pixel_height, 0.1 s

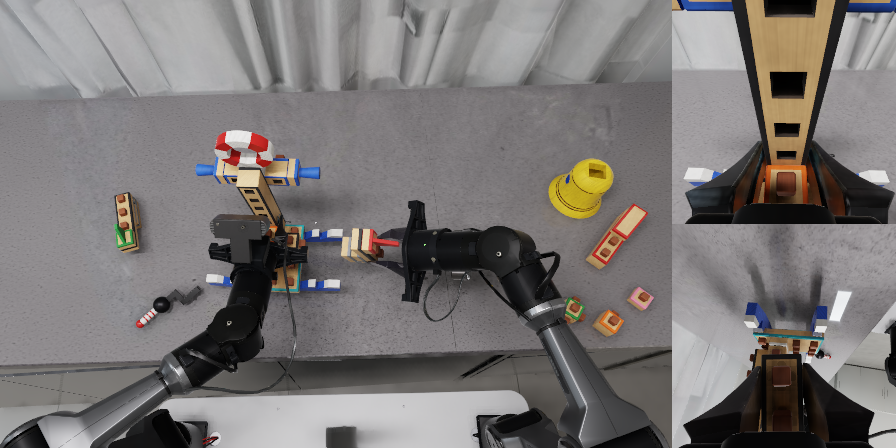R 50 720 285, -72 66 22, -10 21 -97, 31. L -129 724 343, 7 42 91, 100 -4 -6, 31. Camera 888, -2 91 42, 100 2 0

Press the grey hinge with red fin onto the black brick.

R367260161492497504469 L270229178505503490469
